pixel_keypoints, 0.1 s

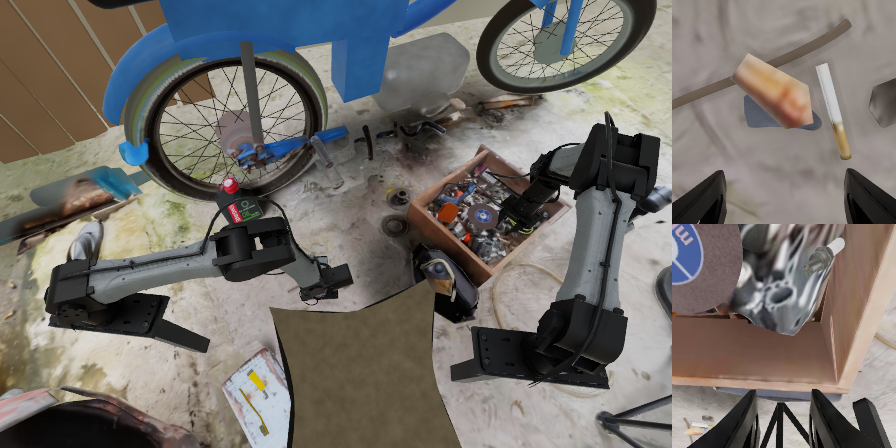R 510 13 923, -18 62 76, 63 67 -40, 30. L -50 216 993, 2 28 96, 100 -7 0, 67. Camera 1030, -3 -50 -87

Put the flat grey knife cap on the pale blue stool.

R693466500661499498673512502 L481592503497594504471598502
